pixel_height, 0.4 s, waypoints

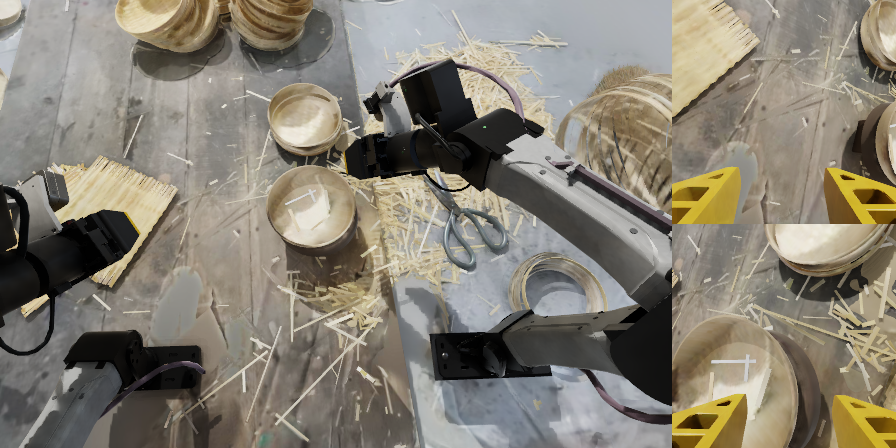R 63 526 331, -56 76 33, 81 42 41, 42. L -291 483 175, 15 77 62, 86 -41 31, 42. Camera 698, 3 93 38, 100 -3 0

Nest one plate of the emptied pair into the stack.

R363165177500499499501 L114235215500500500501
